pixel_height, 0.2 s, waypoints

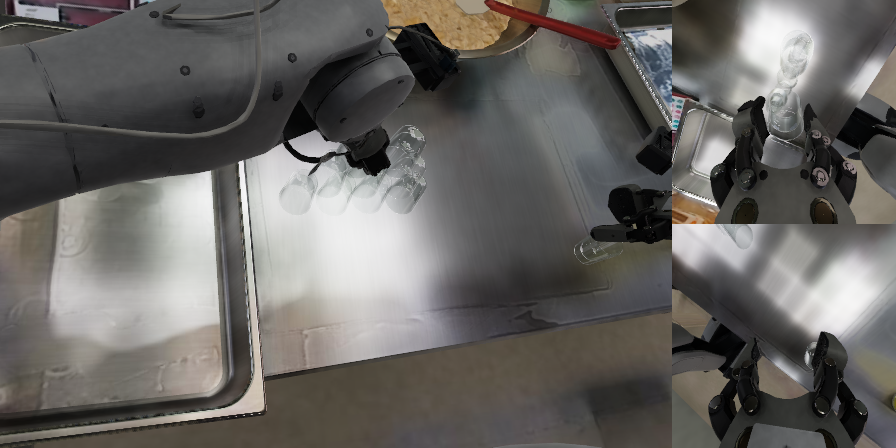R 559 573 318, -49 84 23, 67 20 71, 78. L 171 513 338, 37 88 29, 58 3 -81, 47. Camera 704, 24 88 41, 96 -26 0

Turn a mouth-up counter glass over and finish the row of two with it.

R614226116507500491501 L361142188492499509494
